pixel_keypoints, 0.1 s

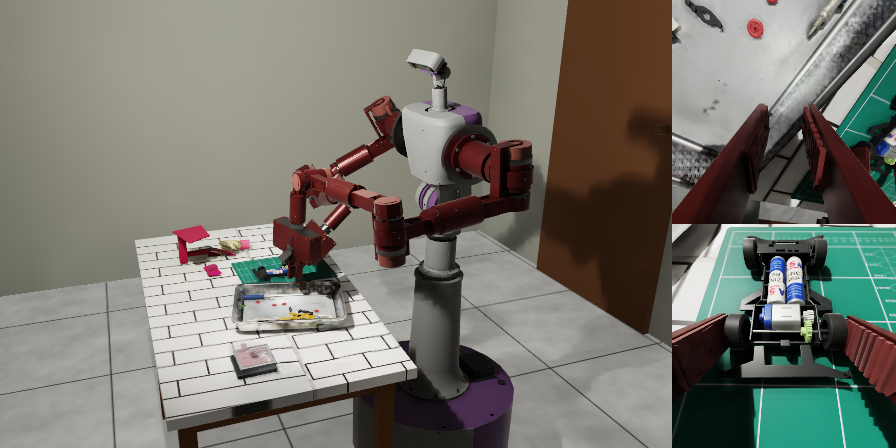R -146 138 2023, -68 73 1, -34 -32 88, 75. L -120 153 1854, -6 90 42, -69 -35 64, 22. Camera 847, 0 -94 -34

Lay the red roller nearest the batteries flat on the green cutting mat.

R480523500459572502451557498 L472532472465585470479594469
